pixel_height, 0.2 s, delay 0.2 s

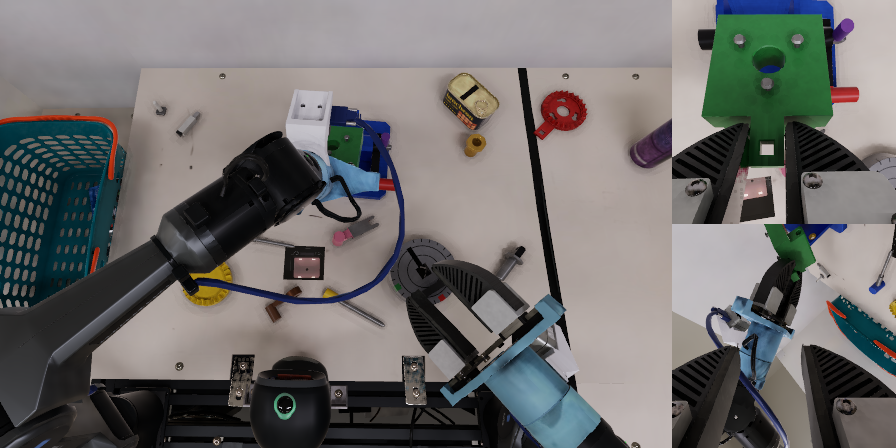R 101 444 60, -60 22 77, -42 73 -54, 42. L -22 533 233, 13 90 41, 99 -8 -13, 22. Camera 685, -1 96 29, 100 1 0

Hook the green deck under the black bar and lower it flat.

R442281239528505468507 L322159143511496515478
